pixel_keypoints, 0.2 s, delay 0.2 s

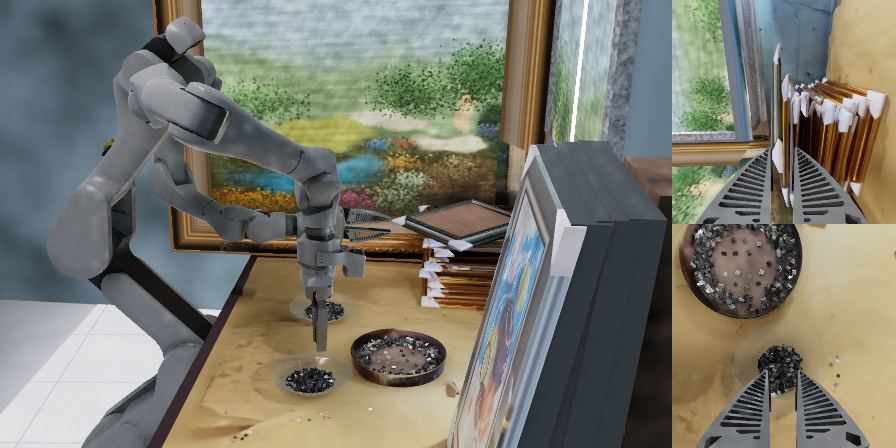R -35 248 1678, 0 94 34, 17 33 -93, 35. L 132 4 2085, 99 -1 14, -4 94 34, 27. Camera 924, 0 -94 -34

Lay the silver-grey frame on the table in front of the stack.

R483597500482663502486683498 L521512474565519483565491482
